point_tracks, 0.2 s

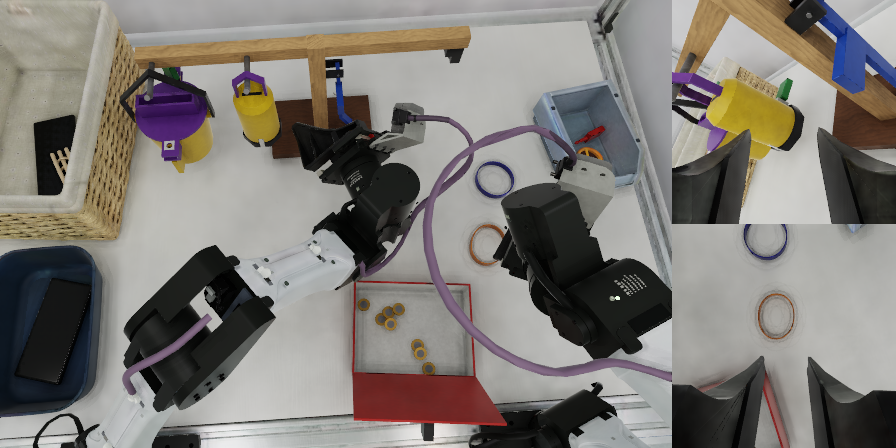R 257 28 675, 25 -38 89, 94 30 -14, 31. L -30 -136 735, -41 -86 32, 59 2 80, 51. Camera 811, -1 -33 -94
0: (537.2, 288.2, 0.567)
1: (508.9, 238.8, 0.678)
2: (546.5, 250.2, 0.671)
10: (349.7, 200.2, 0.697)
11: (330.4, 135.3, 0.764)
12: (300.0, 127.1, 0.707)

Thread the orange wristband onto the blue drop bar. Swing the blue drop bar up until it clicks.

0: (511.0, 280.9, 0.606)
1: (504.1, 234.5, 0.713)
2: (535.5, 253.3, 0.704)
10: (351.3, 209.4, 0.706)
11: (337.9, 143.5, 0.774)
12: (318.3, 127.7, 0.711)
